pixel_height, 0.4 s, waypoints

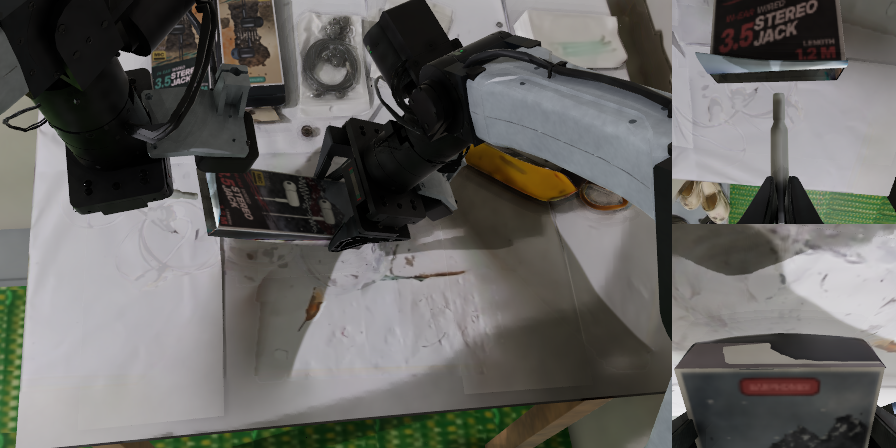R 31 657 297, -55 83 -15, 23 -2 -97, 70. L -130 530 258, 6 100 4, 21 2 -98, 7. Camera 713, 5 92 39, 100 -5 0

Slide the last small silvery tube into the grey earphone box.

R333211057500499501496 L152188179500499499497
